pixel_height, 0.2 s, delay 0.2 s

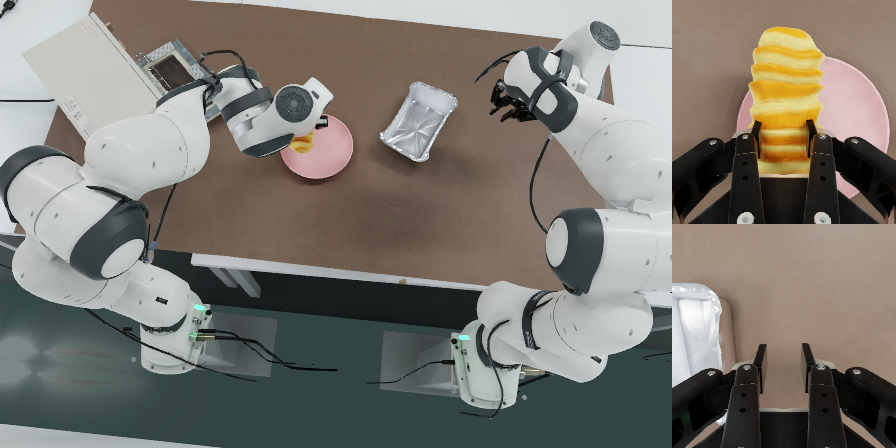R 429 1026 650, -23 97 13, 84 26 -47, 31. L -75 1064 629, -2 92 40, 100 0 5, 38. Camera 1166, 1 95 32, 100 -1 0

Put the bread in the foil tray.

R500114140500500500499 L299127106500500500499
